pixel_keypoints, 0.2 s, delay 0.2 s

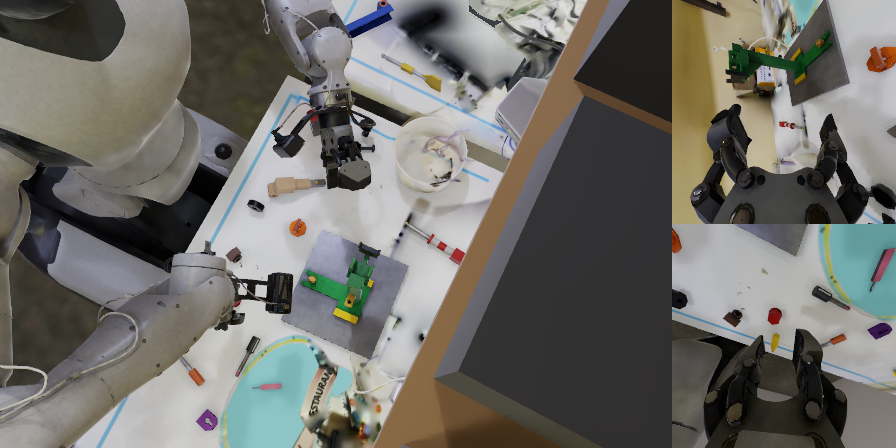R -191 143 1102, 4 19 98, -4 98 -19, 39. L 15 -66 1116, 15 98 14, -39 -7 92, 100. Camera 1199, 0 -29 -96

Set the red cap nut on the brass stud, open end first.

R380594515395587513392631512 L498350500497446498521448503
